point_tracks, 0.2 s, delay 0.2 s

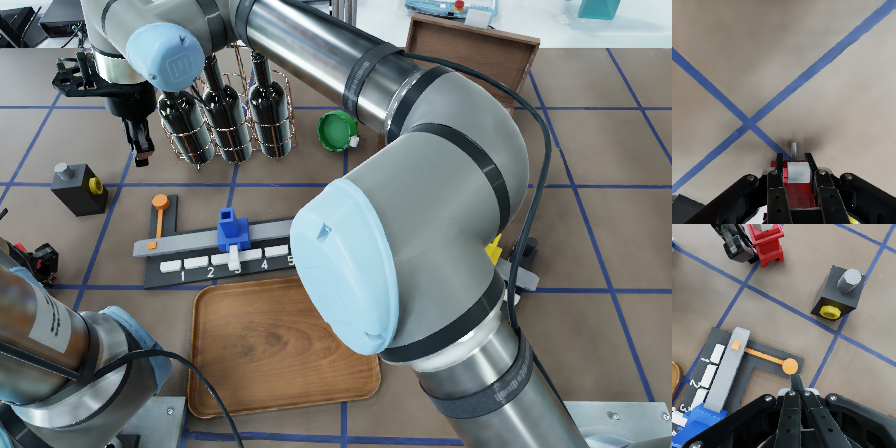R -348 -115 740, -22 63 74, -50 -73 47, 0. L -527 113 732, -19 37 91, -65 64 -40, 27. Camera 702, -1 -54 -84
0: (131.2, 102.7, 0.651)
1: (142.9, 163.5, 0.735)
2: (139.8, 156.1, 0.745)
10: (1.2, 269.2, 0.623)
11: (25.5, 297.3, 0.723)
12: (50.3, 278.8, 0.742)

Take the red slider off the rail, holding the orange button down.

0: (144.4, 117.6, 0.634)
1: (151.6, 182.1, 0.714)
2: (150.5, 158.1, 0.742)
10: (-0.5, 268.2, 0.619)
11: (19.4, 300.2, 0.715)
12: (53.7, 274.7, 0.741)
